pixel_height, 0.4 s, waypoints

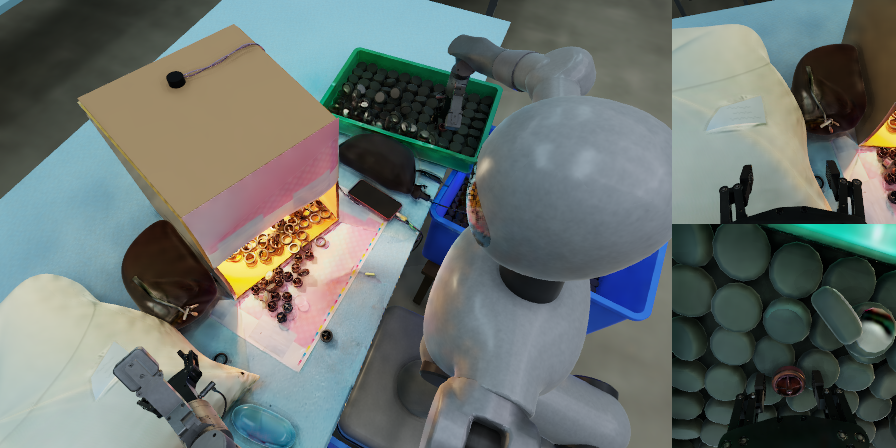R 361 964 958, 0 100 0, -99 0 11, 46. L -295 721 125, -62 57 54, 65 0 76, 70. Camera 1022, 0 86 51, 100 0 0

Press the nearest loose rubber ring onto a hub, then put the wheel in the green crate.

R447116095500500500501
